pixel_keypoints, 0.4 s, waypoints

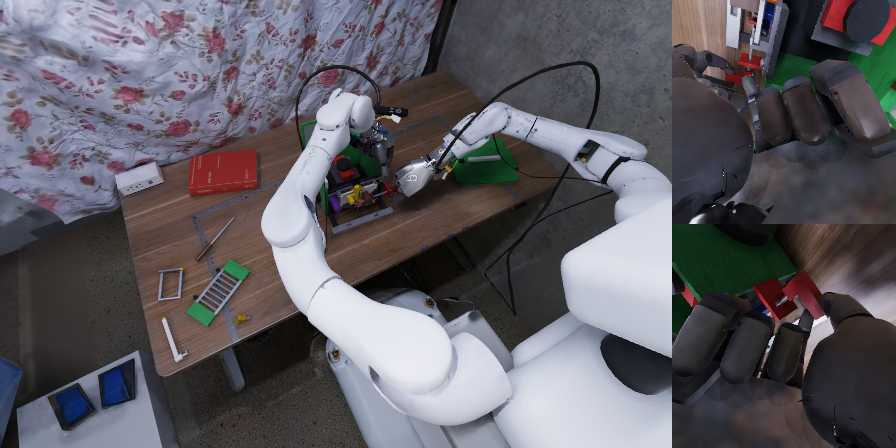R 217 -98 1084, -19 7 98, 93 -31 21, 11, tips -57 -151 228, -59 -172 227, -25 -142 141, -5 -144 132, 11 -151 128. L 138 -146 979, -5 85 53, 13 -52 84, 47, tips -75 136 217, -76 196 221, -35 149 126, -22 154 116, -3 163 109. Camera 963, 0 -51 -86

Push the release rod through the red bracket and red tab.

R580447499561458500567455498t500500500i500500500l500500500 L552367500546419504546434496t500500500i500500500
